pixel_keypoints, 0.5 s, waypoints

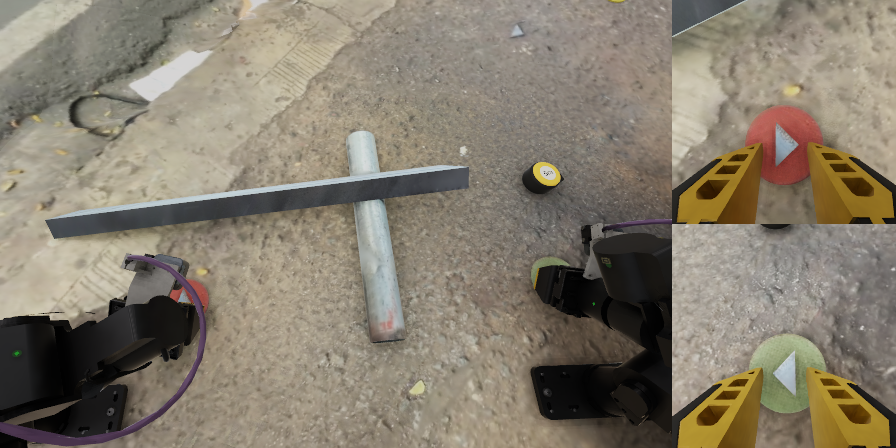R 366 89 543, 5 -14 99, 99 13 -4, 38. L -248 130 525, 7 -12 99, 98 20 -5, 39. Camera 547, 2 -39 -92

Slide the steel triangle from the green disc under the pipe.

R778623502705579501738586502 L292675501362628501329616501
